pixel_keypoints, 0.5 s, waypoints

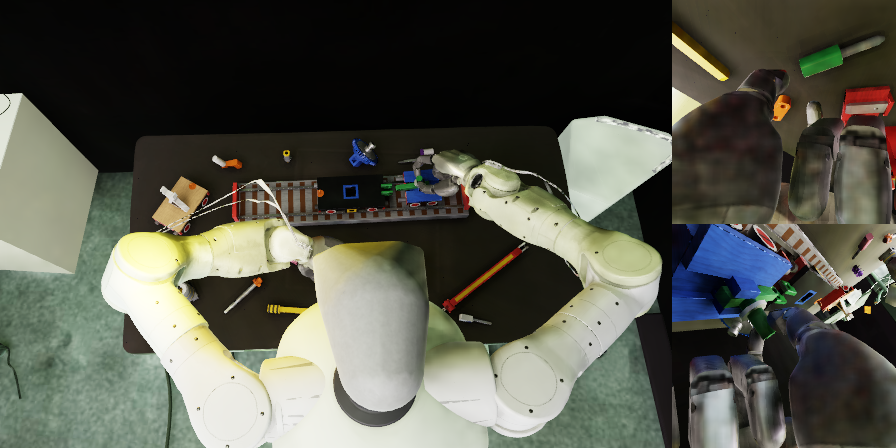R 204 -110 1277, -63 28 73, 6 95 -31, 12, tips -28 -87 195, -25 -103 195, -15 -76 100, 4 -80 92, 22 -87 79. L -12 130 1279, 4 37 93, 99 -11 0, 33, tips -35 84 195, -34 126 195, -12 79 97, 5 80 91, 24 86 80. Camera 1301, -1 -32 -95

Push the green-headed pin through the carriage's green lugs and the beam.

R620408500581429498582440501t500501500i500500500 L495560503505577504487579504
